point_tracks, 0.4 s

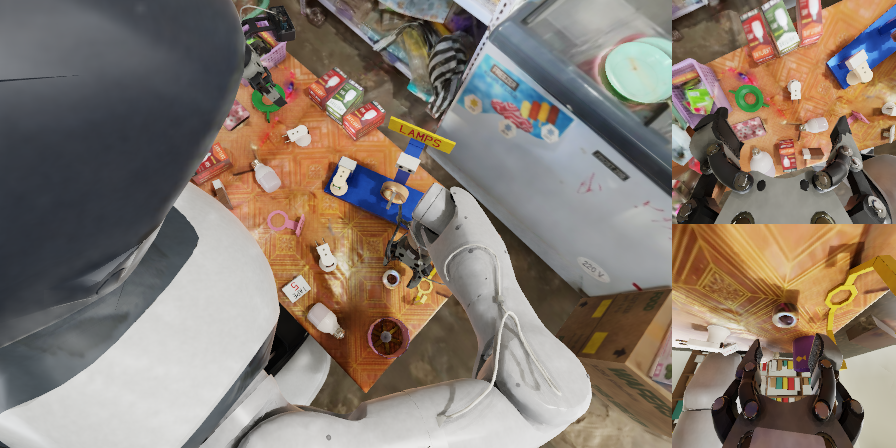R 150 113 860, -20 53 82, 82 55 -15, 68. L -141 -321 815, 42 6 91, 43 87 -25, 121. Camera 925, 1 -28 -96
0: (418.8, 247.3, 0.761)
1: (383.5, 260.8, 0.867)
2: (414.8, 282.1, 0.853)
10: (238.2, 55.9, 0.706)
11: (285.7, 106.1, 0.797)
12: (261.8, 58.0, 0.832)

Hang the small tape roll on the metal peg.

0: (413.0, 253.0, 0.786)
1: (379.3, 265.8, 0.892)
2: (410.2, 286.1, 0.878)
10: (238.2, 55.8, 0.706)
11: (285.7, 106.0, 0.797)
12: (261.8, 57.9, 0.832)
